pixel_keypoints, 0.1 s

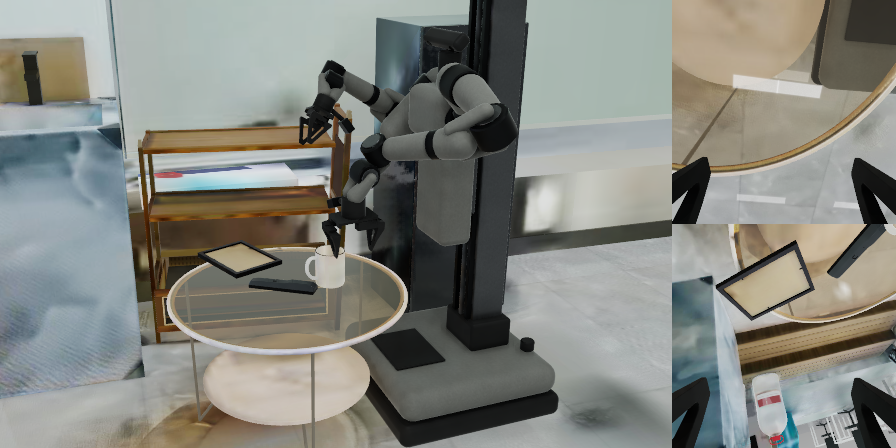R -83 -239 2102, -43 90 -5, 29 8 -95, 90. L 42 61 1765, 1 91 41, 91 -18 38, 89. Camera 822, 0 -94 -34

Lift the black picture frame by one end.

R481329517465392504470375507 L512473497531527505496547504
